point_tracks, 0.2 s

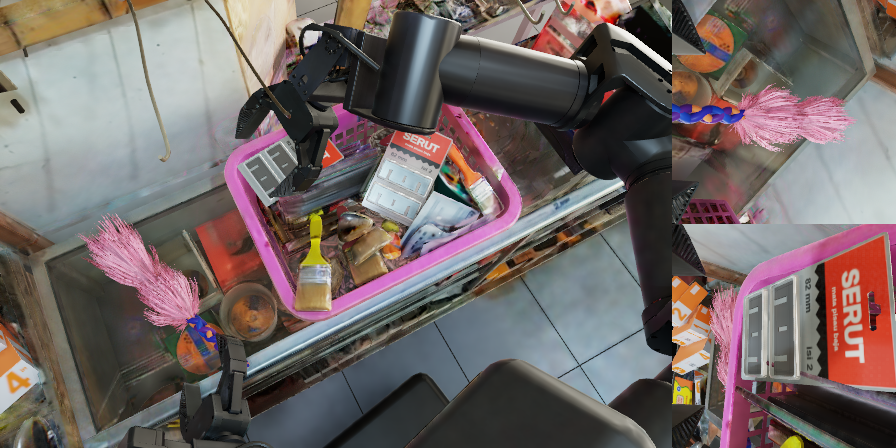R -125 -77 731, -61 55 57, 50 83 -25, 103. L -203 203 758, -32 -51 80, 54 -79 -29, 103. Camera 840, 0 -37 -93
0: (298.4, 119.5, 0.662)
1: (234.7, 140.8, 0.746)
2: (272.3, 206.1, 0.715)
10: (216.0, 417.2, 0.662)
11: (225.1, 324.9, 0.740)
12: (188.6, 381.0, 0.775)

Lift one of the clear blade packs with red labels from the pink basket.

0: (296.2, 117.7, 0.665)
1: (233.4, 141.8, 0.749)
2: (272.5, 205.4, 0.717)
10: (216.1, 417.2, 0.662)
11: (225.0, 324.8, 0.740)
12: (188.6, 381.1, 0.775)
